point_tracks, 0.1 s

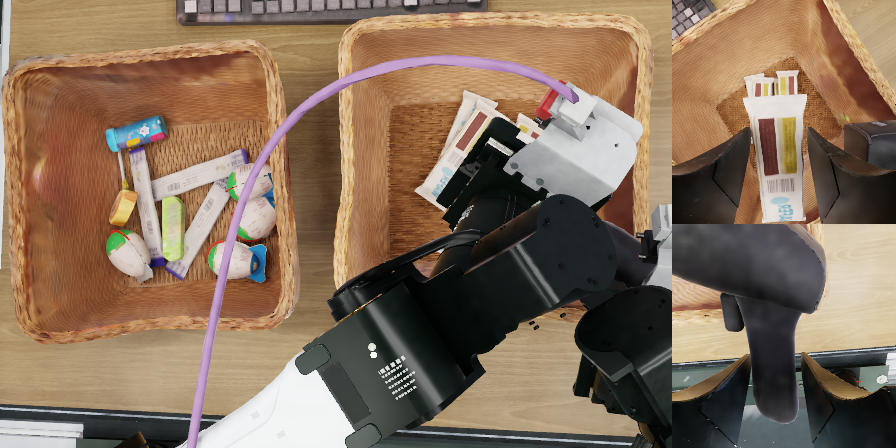R 245 104 592, 13 -37 92, 99 9 -11, 40. L 155 -43 572, 47 -65 60, 84 54 -7, 45. Camera 855, -11 -3 -99
0: (657.7, 431.2, 0.482)
1: (581.0, 338.5, 0.596)
2: (651.5, 346.1, 0.589)
10: (469.7, 271.0, 0.500)
11: (552.8, 193.9, 0.570)
12: (486.9, 152.5, 0.574)

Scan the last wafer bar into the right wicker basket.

0: (657.3, 430.6, 0.482)
1: (604.0, 340.7, 0.594)
2: (627.6, 343.2, 0.591)
10: (473.1, 253.2, 0.509)
11: (555.2, 173.5, 0.574)
12: (493.2, 137.5, 0.580)
